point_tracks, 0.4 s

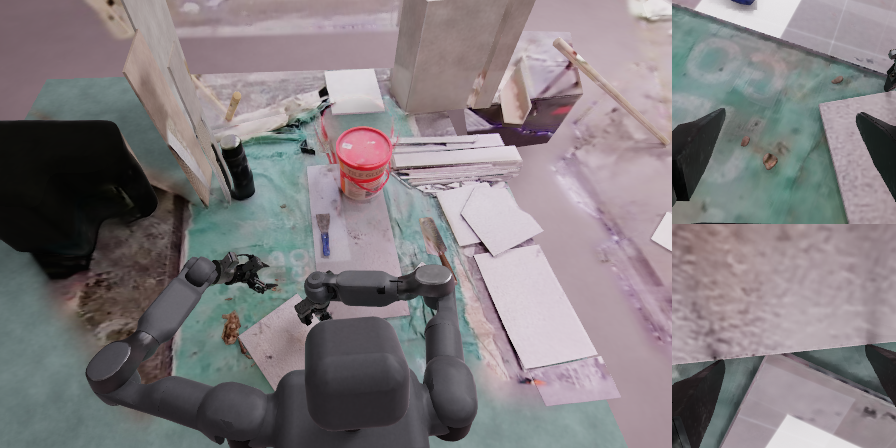R -60 364 1443, -2 56 83, -63 -65 42, 88. L -232 188 1388, 63 13 77, 44 75 -49, 83. Camera 1422, 1 -55 -84
0: (319.8, 308.3, 1.343)
1: (329.1, 331.1, 1.420)
2: (311.6, 309.4, 1.465)
10: (245.6, 274.9, 1.295)
11: (277.5, 287.5, 1.362)
12: (267.2, 264.3, 1.413)

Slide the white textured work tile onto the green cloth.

0: (319.6, 308.6, 1.343)
1: (328.9, 331.5, 1.419)
2: (311.3, 309.8, 1.465)
10: (245.6, 274.9, 1.295)
11: (277.6, 287.7, 1.362)
12: (267.1, 264.2, 1.413)
